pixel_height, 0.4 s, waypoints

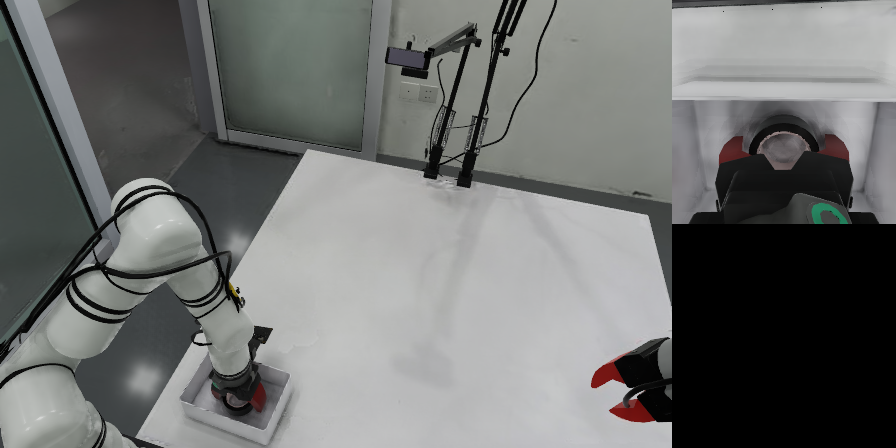R -142 783 412, 0 100 0, -95 1 32, 68. Camera 805, 2 68 73, 100 -3 0

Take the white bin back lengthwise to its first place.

R237387051500500500499
